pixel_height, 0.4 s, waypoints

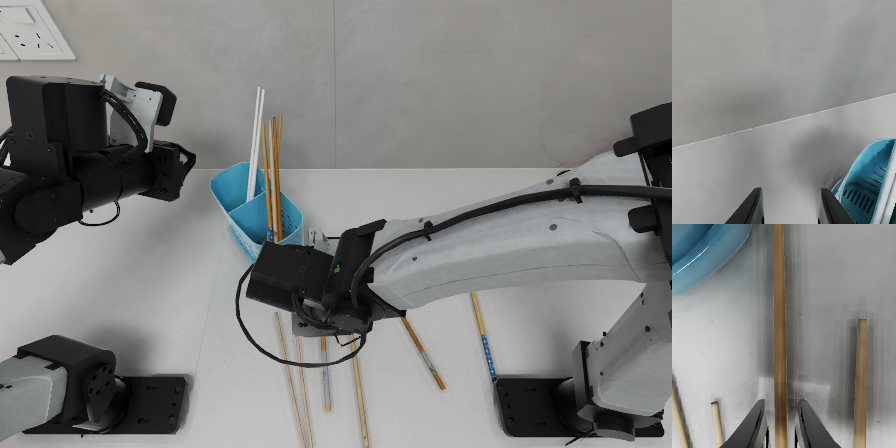R -22 541 207, -16 95 28, 99 14 10, 16. L -226 387 379, 21 58 78, 97 1 -26, 28. Camera 572, -1 83 56, 100 1 0

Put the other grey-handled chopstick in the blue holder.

R322318011499500495501 L179157186500500500501
